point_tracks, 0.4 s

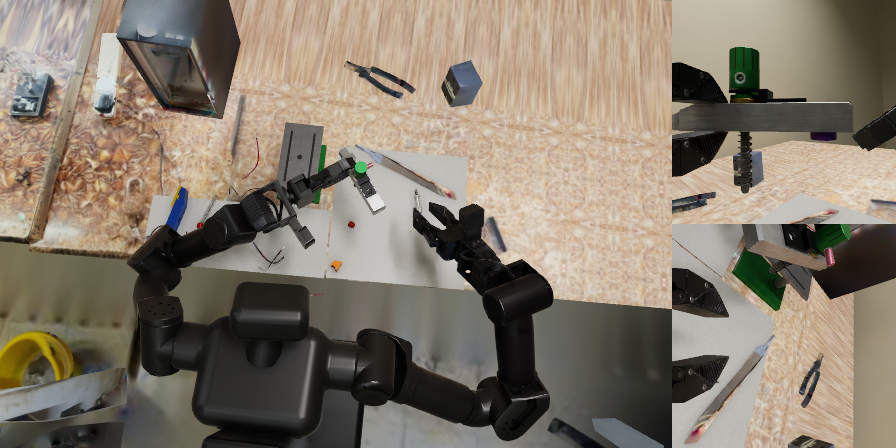R 218 -32 1296, -41 -54 74, 91 -30 28, 40. L 34 -142 1277, 87 -47 16, -5 24 97, 26. Camera 1445, 0 -28 -96
0: (451.4, 238.1, 1.208)
1: (413.4, 214.8, 1.288)
2: (434.1, 207.6, 1.305)
10: (306.9, 188.6, 1.258)
11: (349.1, 169.2, 1.300)
12: (350.5, 162.6, 1.255)

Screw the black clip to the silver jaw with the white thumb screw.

0: (450.4, 242.1, 1.232)
1: (414.7, 217.6, 1.314)
2: (435.9, 211.1, 1.329)
10: (306.9, 188.6, 1.258)
11: (349.5, 167.3, 1.287)
12: (350.1, 164.5, 1.268)
